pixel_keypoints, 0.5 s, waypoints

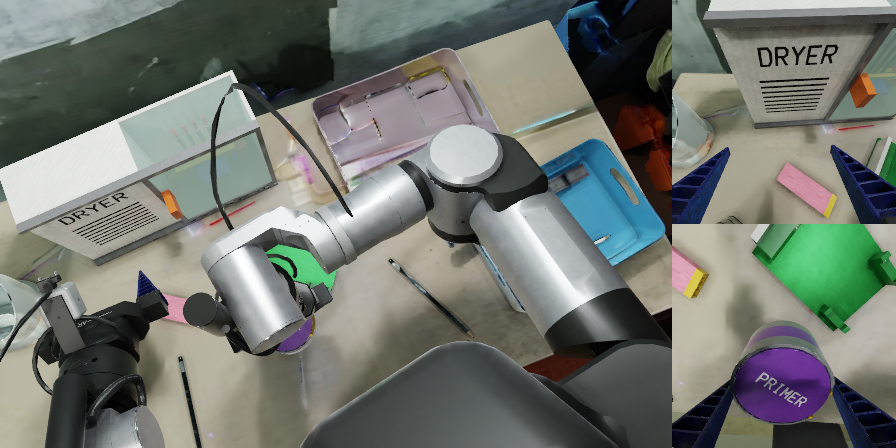R -78 154 862, 0 25 97, 88 -46 12, 91. L -328 94 791, -30 -57 77, 92 -38 8, 103. Camera 982, 0 -25 -97

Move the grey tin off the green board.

R444669529428702526473648526
